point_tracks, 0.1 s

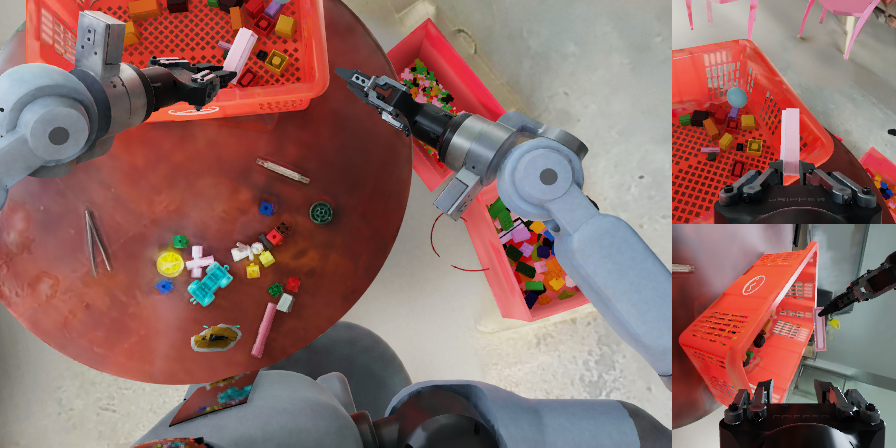R 17 -199 784, -74 -51 43, -38 -21 -90, 45. L -154 -213 794, 46 -36 81, 85 43 -29, 18. Camera 1561, 0 -18 -98
0: (417.7, 118.0, 0.732)
1: (356.2, 90.5, 0.813)
2: (339.3, 70.1, 0.754)
10: (166.8, 85.6, 0.696)
11: (237.5, 77.0, 0.789)
12: (216.1, 67.6, 0.800)

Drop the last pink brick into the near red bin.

0: (378.5, 105.7, 0.732)
1: (315.0, 78.2, 0.805)
2: (296.4, 60.3, 0.743)
10: (171.9, 90.1, 0.688)
11: (238.7, 79.5, 0.783)
12: (227.4, 74.0, 0.788)
